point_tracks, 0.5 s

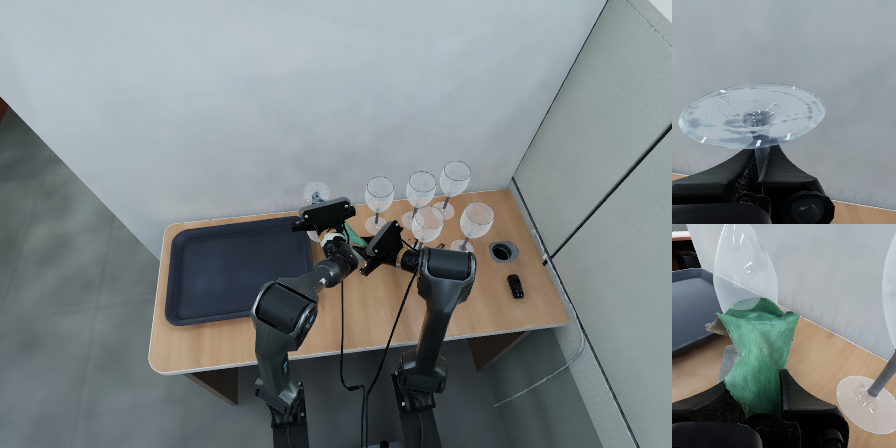R 68 58 1131, -72 -22 65, 59 -68 43, 29. L -51 -63 1051, -29 -69 66, 96 -26 14, 6. Camera 1047, -3 -54 -84
0: (395.2, 256.2, 1.052)
1: (355.1, 250.7, 1.120)
2: (365.1, 238.3, 1.141)
10: (328.9, 232.3, 0.972)
11: (321.1, 198.5, 1.053)
12: (311.5, 201.0, 1.049)

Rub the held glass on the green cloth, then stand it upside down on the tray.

0: (395.5, 256.2, 1.053)
1: (358.4, 247.0, 1.127)
2: (362.4, 242.0, 1.135)
10: (307.9, 232.1, 0.971)
11: (329.3, 200.8, 1.046)
12: (322.1, 198.8, 1.050)
